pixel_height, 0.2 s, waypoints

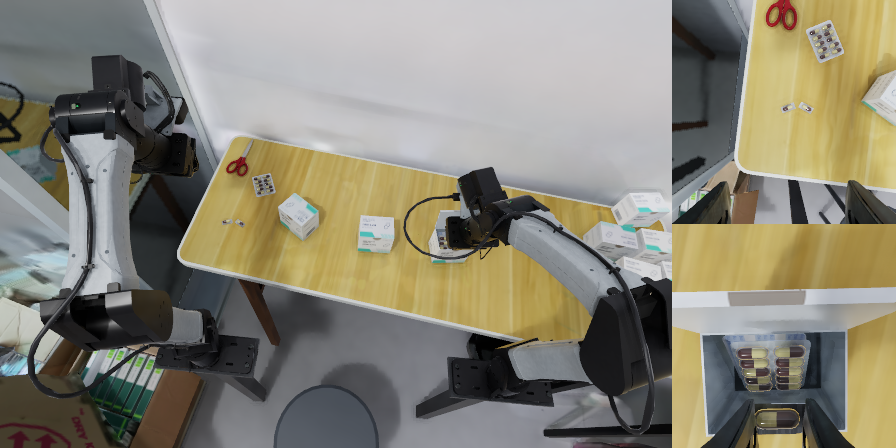R 296 762 414, 1 94 34, 100 -2 2, 25. L -276 560 453, 5 90 44, 100 -2 -8, 56. Camera 862, 2 86 51, 100 -2 0

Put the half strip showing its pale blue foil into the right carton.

R458232113504498502497 L179164301500500500501
